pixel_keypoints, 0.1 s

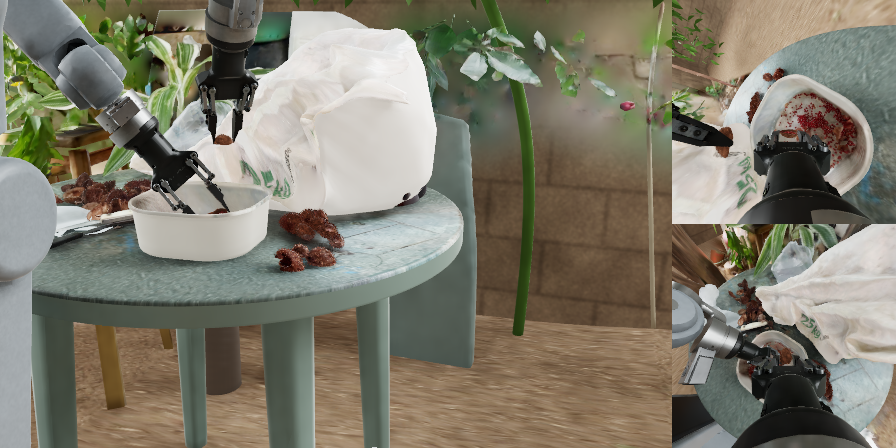R -183 -142 1111, -17 72 67, 93 -10 35, 29. L -199 -10 1141, 62 74 28, -73 67 -16, 43. Camera 359, 0 -96 -29

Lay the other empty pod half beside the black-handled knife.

R393274500382370505394370495 L333408501369505510395475492
